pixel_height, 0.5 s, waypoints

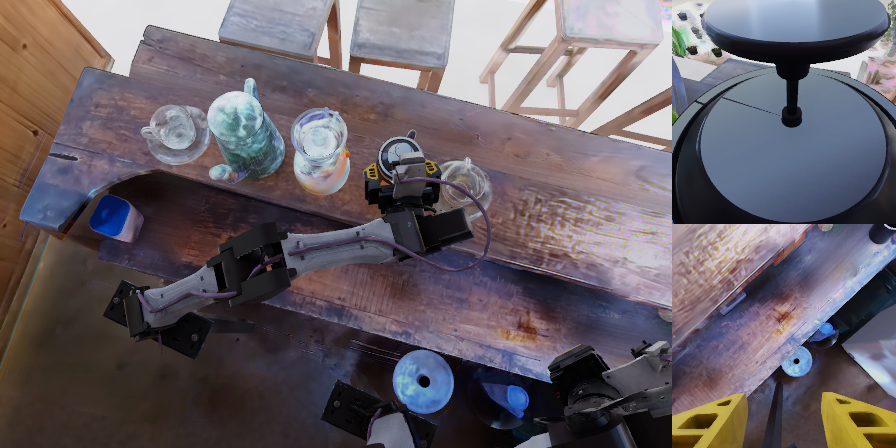R 337 655 -56, 42 87 25, 53 -2 -85, 40. L 121 864 315, -9 34 94, 99 -2 10, 86. Camera 1121, 0 97 23, 100 0 0

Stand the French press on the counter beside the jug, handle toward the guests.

R590378466500500500501 L395167257499499505508
